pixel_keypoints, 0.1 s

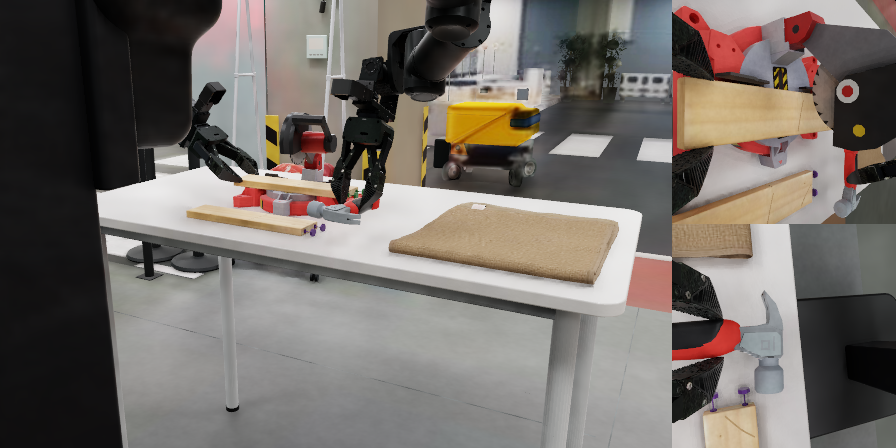R 31 -33 1165, -22 97 -7, -84 -15 53, 37. L -199 -101 1436, 72 66 -21, -46 24 -85, 61. Camera 349, 0 -96 -27

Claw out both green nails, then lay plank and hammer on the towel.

R536362502524455512516452497 L379386500409438512419432488
